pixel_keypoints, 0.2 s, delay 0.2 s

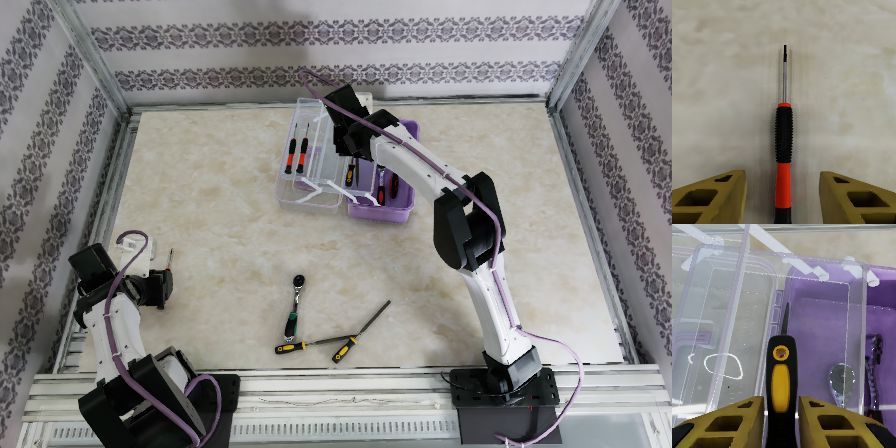R 47 -188 1065, 3 -17 99, 100 1 -2, 16. L -375 117 971, 1 -8 100, 100 -2 -1, 34. Camera 965, -2 -49 -87

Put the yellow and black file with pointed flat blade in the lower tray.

R525361498525357496533358495 L294604500333584500305585500
